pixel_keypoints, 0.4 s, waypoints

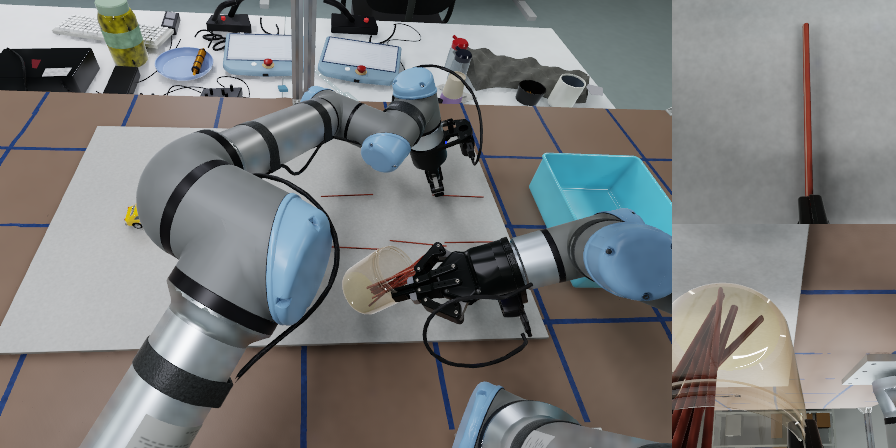R 100 108 615, -90 32 31, 6 78 -62, 4. L 244 -77 949, 36 57 74, 1 79 -62, 2. Camera 711, 7 -61 -79

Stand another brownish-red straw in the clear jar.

R642572500563596498565613503 L596387433608453430603448428
